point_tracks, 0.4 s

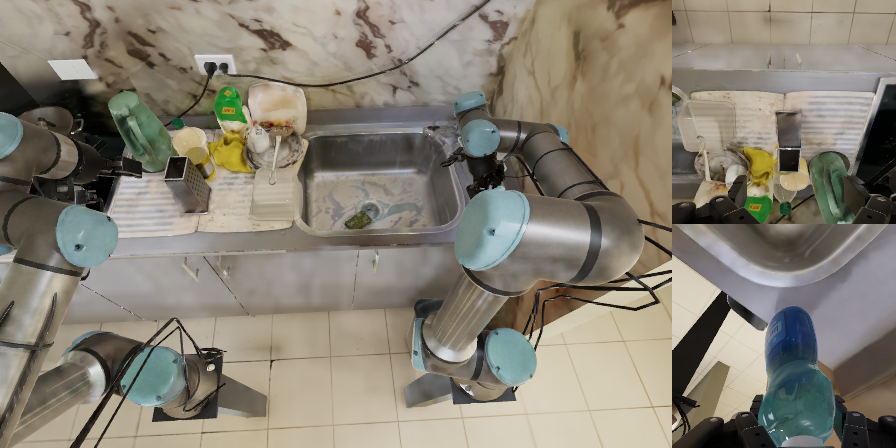R 449 -64 1030, 40 77 50, 72 -60 35, 61. L -468 -107 767, -2 3 100, -100 5 -2, 88. Camera 1257, -1 -50 -86
0: (483.1, 166.7, 0.970)
1: (482.9, 210.1, 1.016)
2: (499.0, 193.8, 1.044)
10: (79.8, 163.5, 0.647)
11: (93.6, 175.8, 0.766)
12: (144.0, 173.3, 0.768)

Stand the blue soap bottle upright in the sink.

0: (477.7, 159.5, 0.948)
1: (482.0, 200.1, 1.001)
2: (490.5, 191.6, 1.015)
